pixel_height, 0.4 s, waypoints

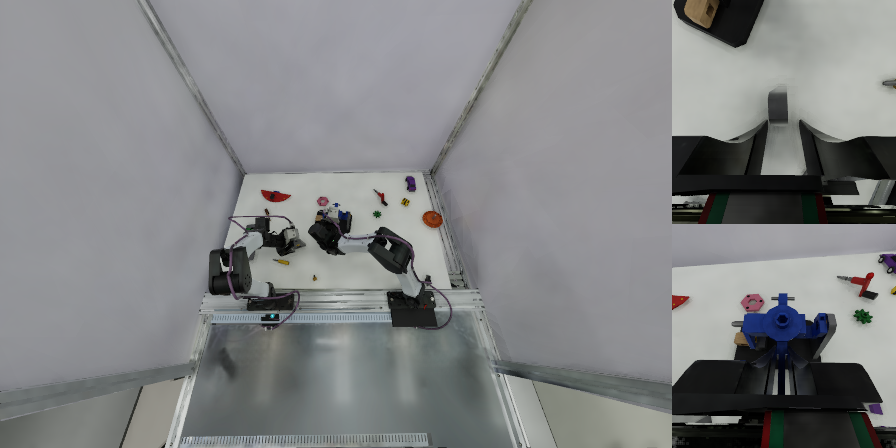R -31 882 507, 15 29 95, 99 0 -15, 16. L -234 934 399, 68 69 24, 30 3 -95, 47. Camera 970, -2 87 49, 100 2 0

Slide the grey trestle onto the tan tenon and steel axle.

R334221088500500500484 L293246024496497502501
